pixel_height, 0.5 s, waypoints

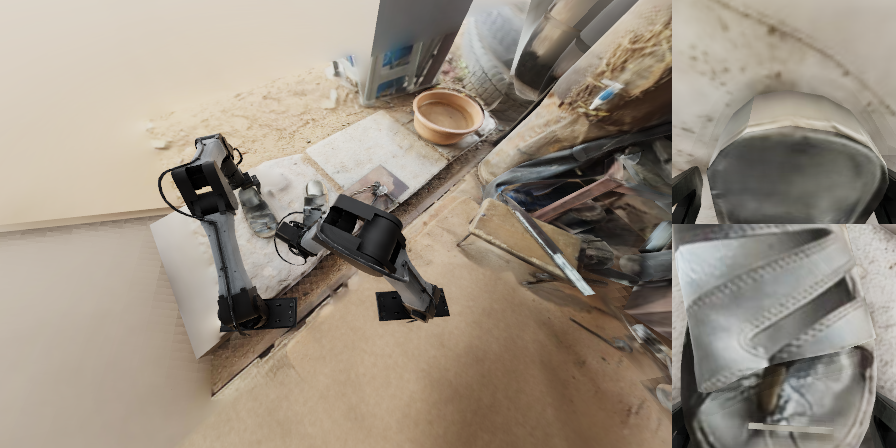R -62 699 284, 7 75 66, 100 -2 -9, 98. L -354 699 424, 11 98 -18, 84 1 54, 98. Camera 714, 3 92 40, 100 -3 0

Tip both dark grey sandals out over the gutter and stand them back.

R315227013500501500496 L248196015501500500496
